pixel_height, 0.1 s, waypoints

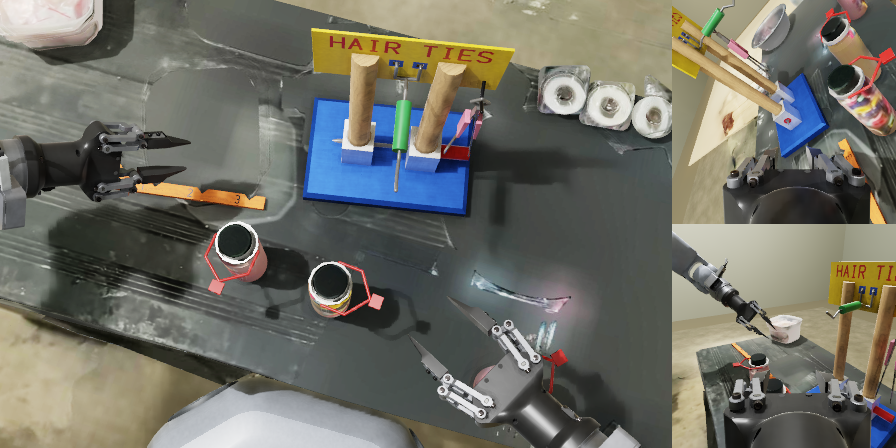R 104 865 90, -67 29 69, 72 1 69, 58. L -190 952 301, 81 54 24, -24 67 -70, 35. Camera 1134, 0 98 22, 100 0 0

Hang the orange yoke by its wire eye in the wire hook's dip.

R435322269500500500501 L161157167490496506501
